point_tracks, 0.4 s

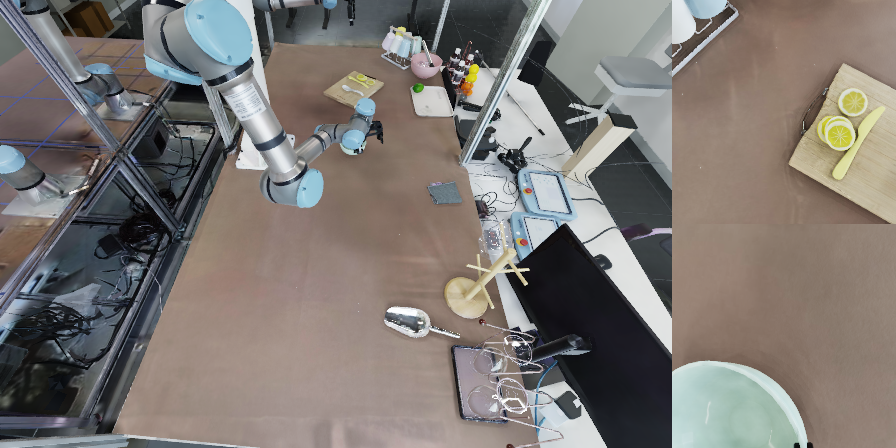R 97 -359 1404, -6 31 95, 16 94 -30, 3. L 99 -1186 1690, 15 59 80, -14 81 -57, 87. Camera 1005, 1 -57 -82
0: (359.2, 135.9, 1.290)
1: (355.4, 148.6, 1.408)
2: (356.3, 152.7, 1.401)
10: (350.6, -2.1, 1.594)
11: (351.9, 26.4, 1.659)
12: (353.9, 18.9, 1.720)

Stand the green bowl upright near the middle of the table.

0: (359.0, 137.2, 1.298)
1: (354.4, 146.3, 1.422)
2: (356.7, 157.4, 1.403)
